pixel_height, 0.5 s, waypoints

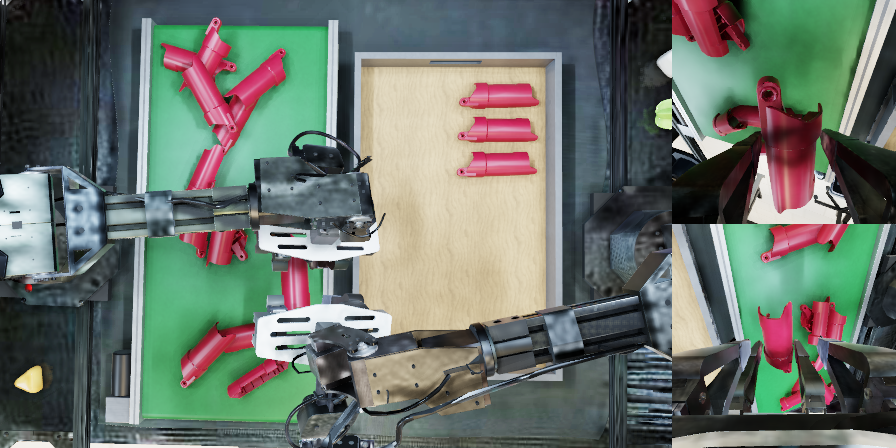R -61 676 -80, -36 92 16, -93 -37 4, 60. L -73 734 -31, -36 89 -30, 93 37 -2, 39. Camera 885, -3 100 3, 100 3 0

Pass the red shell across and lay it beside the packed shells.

R301304208500500500499 L296263155500500499461
